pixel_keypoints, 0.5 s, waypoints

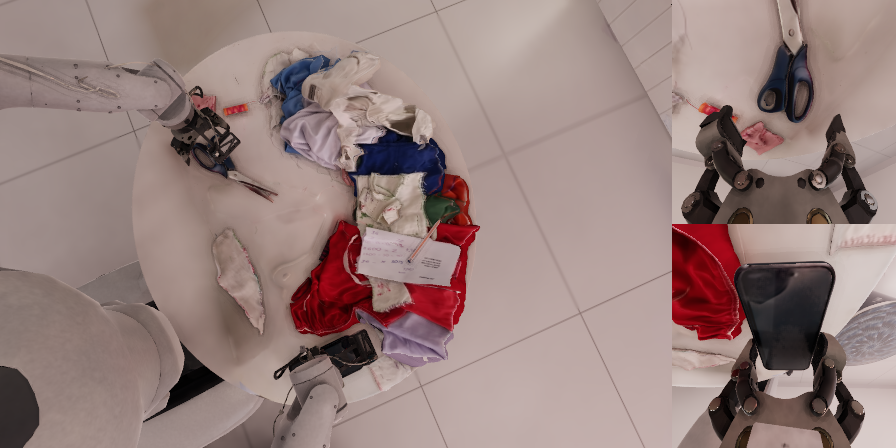R -28 323 1029, 1 13 99, 42 90 -12, 81. L -312 -192 1093, 13 25 96, -65 75 -10, 113. Camera 1107, 0 -13 -99

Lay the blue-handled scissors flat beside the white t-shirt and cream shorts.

R486729500482695498493731503 L362364537357419536396358536
